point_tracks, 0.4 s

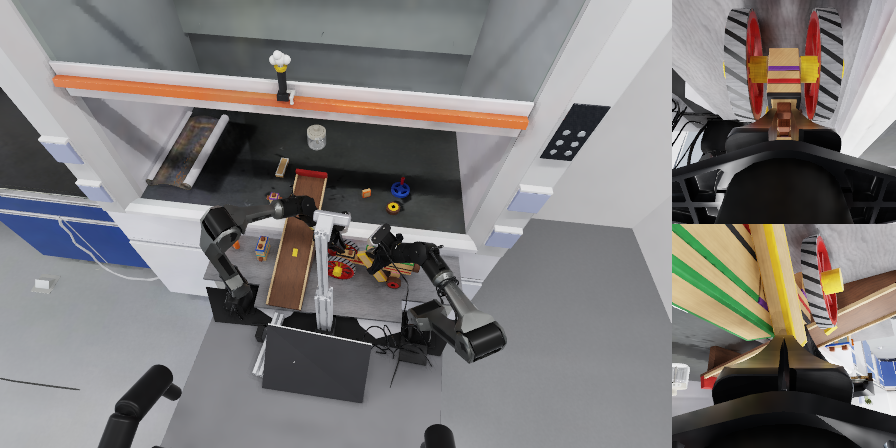R 108 92 1153, -57 7 82, -62 62 -48, 0. L 17 80 1222, 54 61 57, 24 -76 60, 13. Camera 1108, 1 -58 -82
0: (397.6, 253.2, 1.055)
1: (372.3, 251.3, 1.158)
2: (368.7, 255.5, 1.148)
10: (320.6, 226.1, 1.154)
11: (342.3, 244.3, 1.232)
12: (340.1, 252.2, 1.213)

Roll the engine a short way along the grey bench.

0: (399.2, 255.7, 1.058)
1: (373.8, 254.8, 1.161)
2: (370.2, 258.9, 1.151)
10: (325.9, 226.6, 1.149)
11: (347.6, 246.2, 1.222)
12: (346.4, 251.1, 1.210)
